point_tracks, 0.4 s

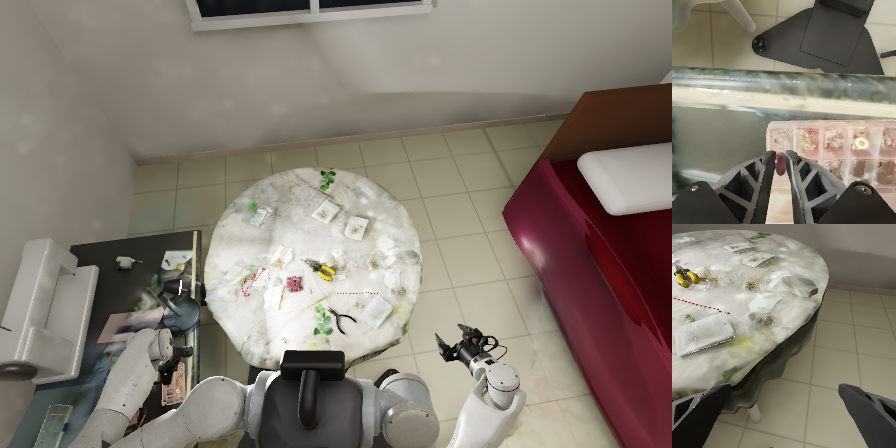R 358 347 1179, -31 -32 89, 93 -31 21, 82. L -528 461 1208, -9 55 83, 23 82 -52, 8. Camera 1305, 1 -53 -85
0: (472.6, 357.3, 1.072)
1: (434.5, 339.0, 1.168)
2: (462.3, 327.1, 1.190)
10: (163.4, 356.0, 1.109)
11: (174.2, 369.5, 1.201)
12: (174.2, 360.8, 1.216)

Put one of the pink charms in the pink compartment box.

10: (167.5, 356.7, 1.118)
11: (178.0, 369.2, 1.212)
12: (177.9, 362.2, 1.224)
